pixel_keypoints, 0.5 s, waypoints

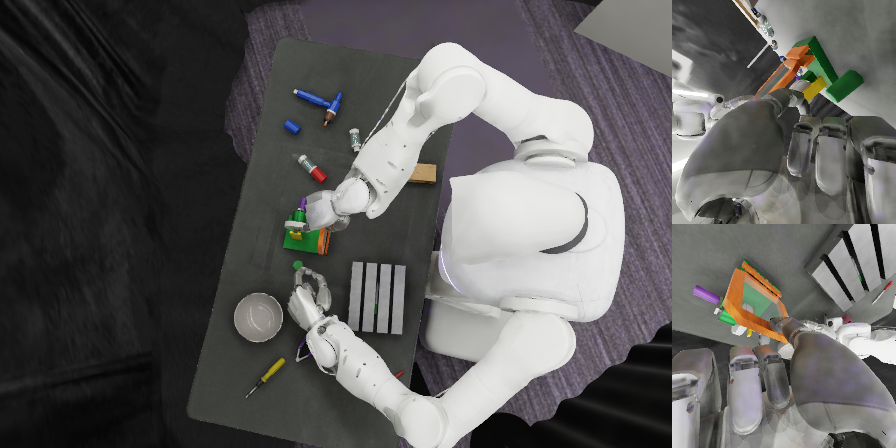R -34 11 1260, 0 21 98, 99 15 -3, 9, tips -45 -80 194, -45 -97 192, -28 -72 101, -7 -73 95, 13 -82 86. L -66 128 1320, 14 -73 66, -99 -16 3, 0, tips -40 86 187, -42 91 186, -26 75 101, -7 77 96, 12 80 85. Camera 1402, 0 -21 -98

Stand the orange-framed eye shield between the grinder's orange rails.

R486494516484507514491509514 L468625500473569500480570500t500500500i500500500
